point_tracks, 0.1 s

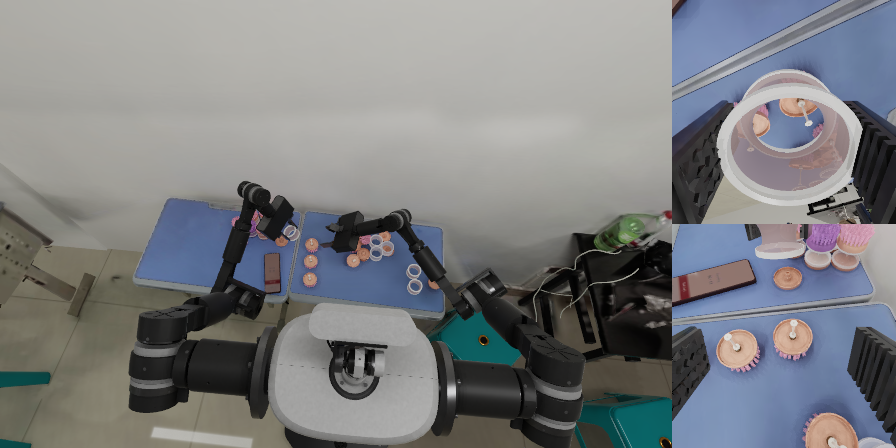R -33 46 1304, -74 17 65, 24 -83 50, 70. L -175 30 1339, 40 49 78, 47 -83 29, 48. Camera 1301, 1 -50 -87
0: (352.2, 231.3, 1.226)
1: (324.0, 246.8, 1.281)
2: (330.2, 226.4, 1.326)
10: (273.4, 215.8, 1.246)
11: (294.7, 224.4, 1.349)
12: (285.6, 239.4, 1.329)

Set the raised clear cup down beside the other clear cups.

0: (366.4, 235.2, 1.227)
1: (334.5, 248.6, 1.265)
2: (339.7, 227.7, 1.312)
10: (271.4, 217.8, 1.238)
11: (299.5, 225.5, 1.318)
12: (289.8, 239.5, 1.315)
